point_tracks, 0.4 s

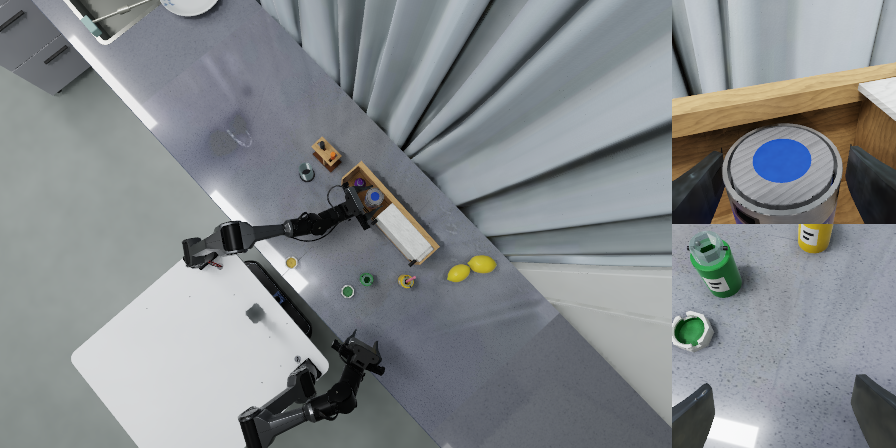R 89 358 1128, 33 -51 80, 87 49 -5, 69. L 127 -88 1221, 87 -40 28, 44 89 -9, 69. Camera 1299, 0 -10 -100
0: (353.4, 371.3, 1.033)
1: (352.0, 332.0, 1.131)
2: (377.2, 346.4, 1.126)
10: (342.9, 211.9, 1.188)
11: (379.7, 209.6, 1.218)
12: (367.8, 186.2, 1.225)

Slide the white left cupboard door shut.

0: (353.4, 371.2, 1.033)
1: (352.0, 331.9, 1.131)
2: (377.4, 346.5, 1.126)
10: (332.8, 217.7, 1.177)
11: (370.1, 215.2, 1.207)
12: (358.3, 191.8, 1.215)
